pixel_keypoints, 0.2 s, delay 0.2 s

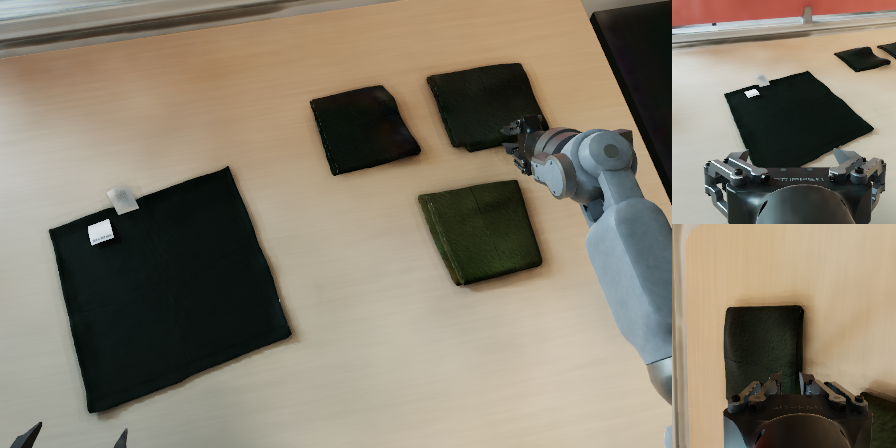R 286 -146 1153, -15 -24 96, 18 95 27, 21. L -299 238 813, 6 -46 88, 100 6 -4, 102. Camera 1003, 0 -43 -90

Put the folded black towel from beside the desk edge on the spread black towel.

R702370481670333482674382485
